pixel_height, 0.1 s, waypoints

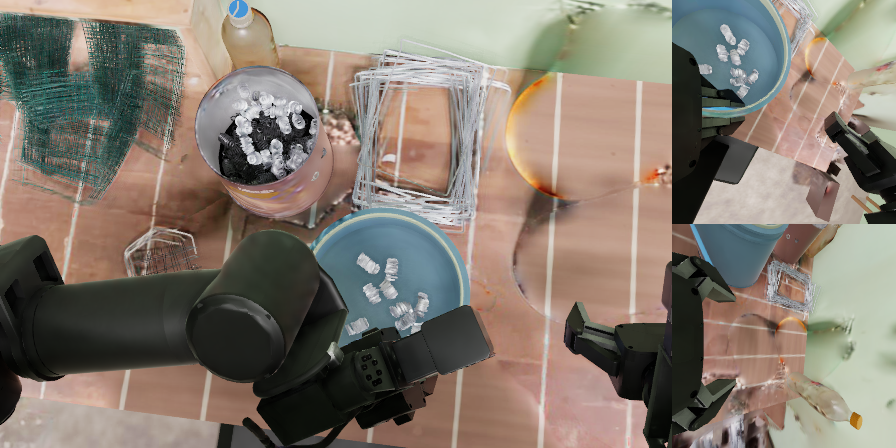R 270 800 66, 4 81 59, 100 -3 -2, 107. L 52 814 2, 43 90 9, 35 -7 -93, 15. Camera 984, -4 98 19, 100 4 0

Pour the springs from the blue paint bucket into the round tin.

L422349201491495496485
